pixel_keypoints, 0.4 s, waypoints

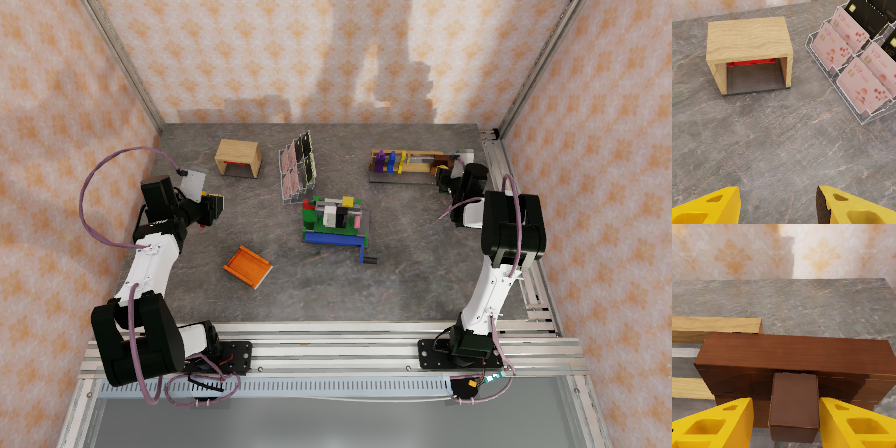R 340 -165 1102, -3 -63 78, 100 -1 3, 33. L -322 -68 934, 22 -40 89, 97 23 -13, 37. Camera 953, 1 -49 -87

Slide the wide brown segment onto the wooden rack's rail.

R614448499594416498608414498 L347487500386465499364456501
